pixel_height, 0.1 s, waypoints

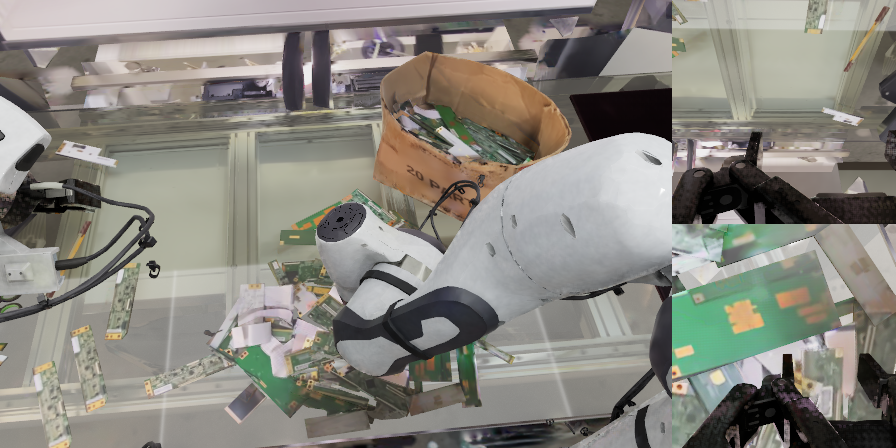R 104 884 318, 29 95 -15, -33 -5 -94, 52. L -354 562 390, -5 88 47, -99 0 -10, 88. Camera 950, 0 84 55, 100 0 0

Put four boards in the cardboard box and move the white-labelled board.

R398354061500500501501
